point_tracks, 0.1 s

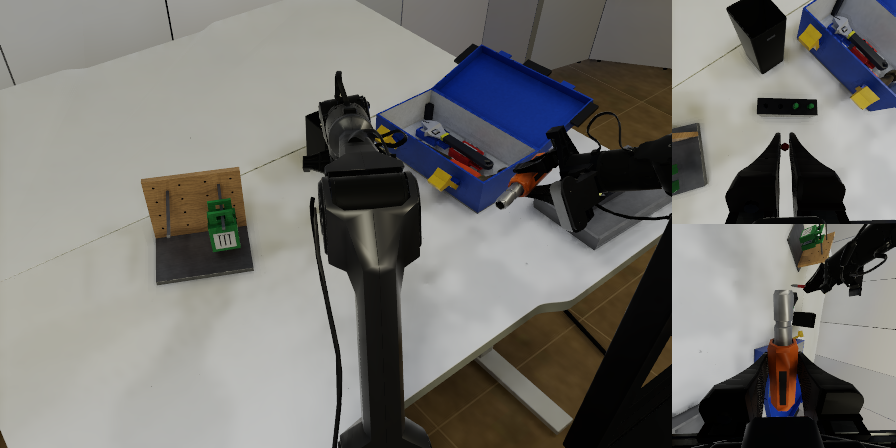R 287 -66 973, -64 4 76, -41 -86 -30, 32. L 26 -74 1075, 6 31 95, 100 -1 -6, 8. Camera 803, 0 -73 -68
0: (604.2, 172.2, 0.881)
1: (532.8, 195.4, 0.980)
2: (521.8, 164.9, 0.965)
10: (348.2, 148.8, 0.961)
11: (360.0, 179.0, 1.074)
12: (342.9, 179.3, 1.076)

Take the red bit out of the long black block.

0: (604.1, 172.1, 0.881)
1: (529.4, 186.1, 0.976)
2: (525.2, 174.3, 0.970)
10: (358.5, 174.9, 0.941)
11: (364.6, 217.2, 1.045)
12: (349.8, 217.9, 1.044)
